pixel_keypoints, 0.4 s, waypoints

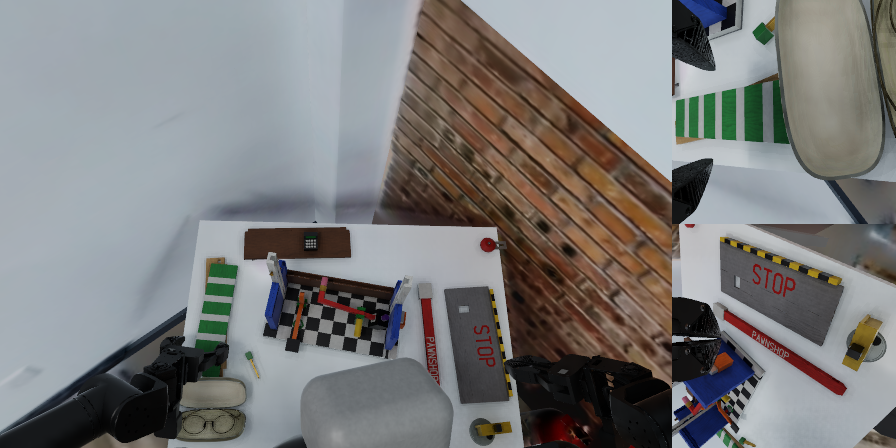R 360 292 1035, -54 6 84, -79 32 -53, 0. L -308 271 1164, 6 -11 99, -99 -13 4, 85. Camera 1248, 2 -41 -91

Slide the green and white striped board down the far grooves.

R748724483694709483688716482 L355704518348673515395679517
